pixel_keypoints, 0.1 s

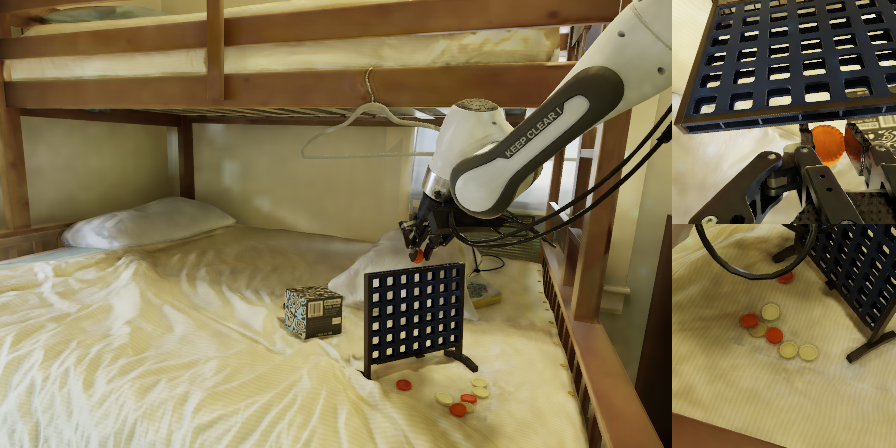R 183 66 898, -14 76 64, -96 4 -27, 30. Camera 572, 4 -98 -19

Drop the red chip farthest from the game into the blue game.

R600482502588544497579545506
